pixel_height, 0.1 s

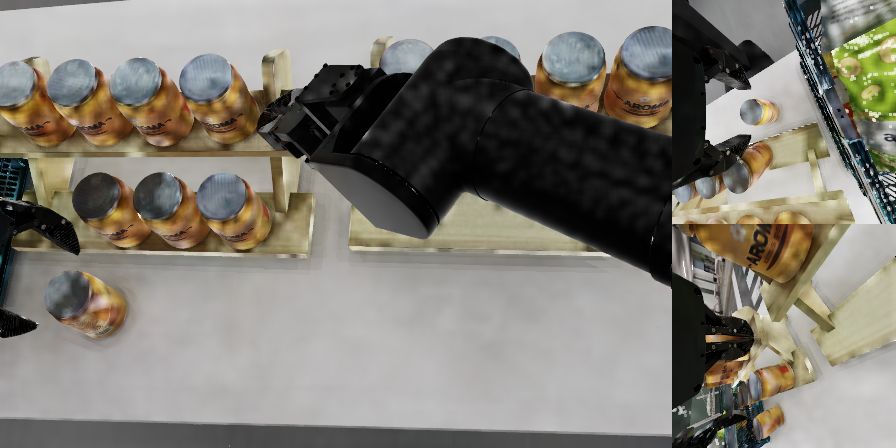R -200 701 404, -56 69 46, -63 0 -78, 0. L -465 743 241, 17 98 -8, 43 0 90, 84. Camera 853, -18 92 36, 98 19 0

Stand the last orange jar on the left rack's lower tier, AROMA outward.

R282128142497499498500 L055289103500504501501
